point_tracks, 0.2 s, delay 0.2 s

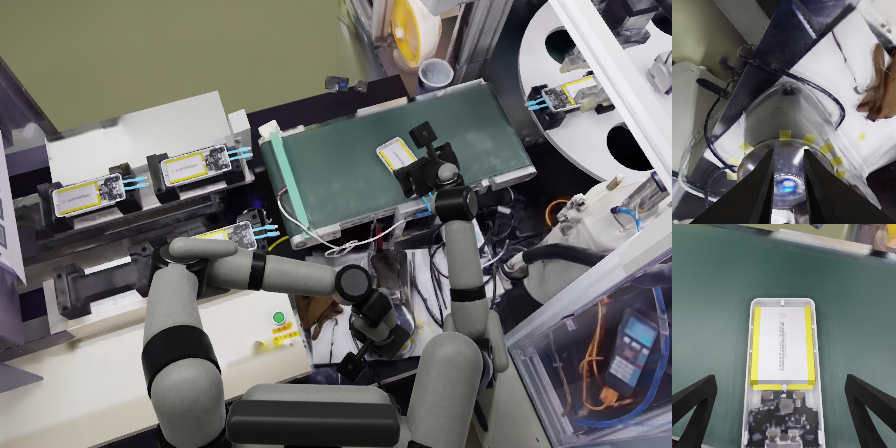R 170 -131 1256, -39 -29 88, 85 -48 22, 89. L 81 236 1164, -2 39 92, -78 -58 23, 19. Camera 1336, 2 -40 -92
0: (443.7, 176.2, 1.151)
1: (393.0, 176.1, 1.244)
2: (433.5, 153.2, 1.268)
10: (381.2, 327.1, 1.053)
11: (367.9, 334.3, 1.168)
12: (383.4, 346.4, 1.159)

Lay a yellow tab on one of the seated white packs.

0: (443.7, 176.2, 1.151)
1: (392.9, 176.1, 1.244)
2: (433.6, 153.1, 1.268)
10: (381.6, 329.2, 1.070)
11: (368.8, 336.0, 1.185)
12: (384.0, 348.0, 1.176)
